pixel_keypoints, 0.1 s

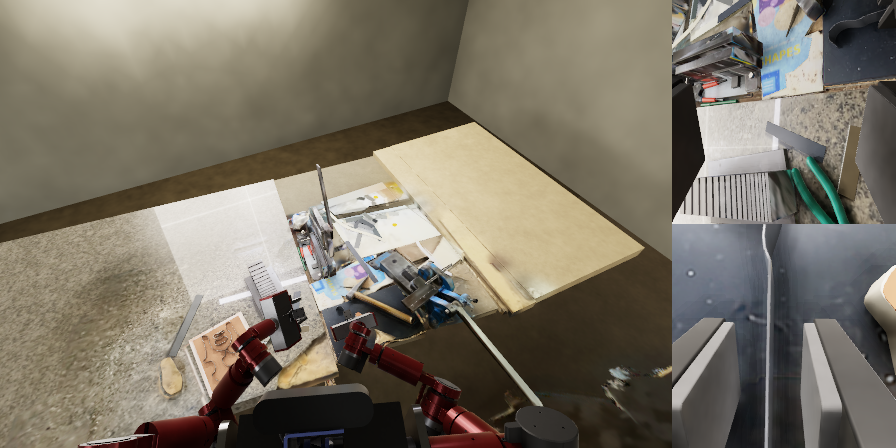R 49 369 1277, -9 23 97, 94 -31 16, 21. L -115 265 1075, 37 -4 93, 30 95 -8, 50. Camera 1230, -4 -68 -73

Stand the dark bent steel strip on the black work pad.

R518651493509650494517646493 L443645500466642500460614500
